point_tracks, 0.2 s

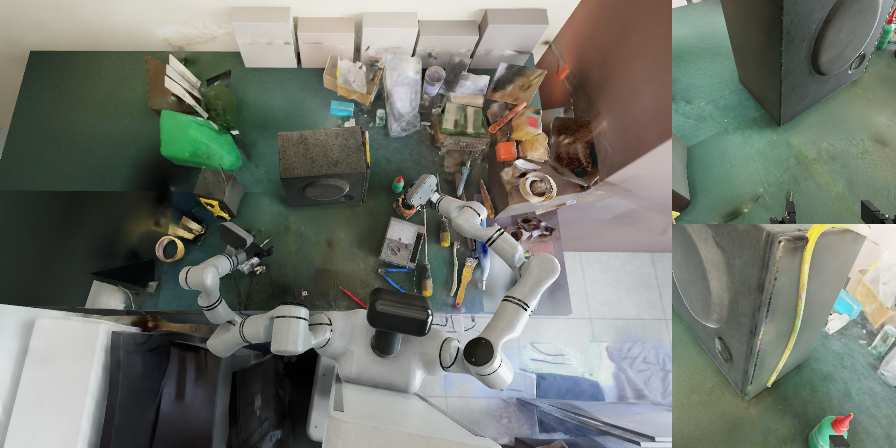R 236 -117 1344, -39 -30 87, 62 -79 0, 0. L -239 64 1287, 33 -22 92, 83 53 -18, 64. Camera 1403, -1 -28 -96
0: (427.1, 197.9, 1.239)
1: (404.4, 191.5, 1.344)
2: (408.1, 186.8, 1.344)
10: (240.8, 254.7, 1.177)
11: (272.0, 251.0, 1.279)
12: (251.0, 237.0, 1.294)

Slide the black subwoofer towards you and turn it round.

0: (422.7, 193.5, 1.227)
1: (398.9, 187.7, 1.330)
2: (402.0, 182.5, 1.329)
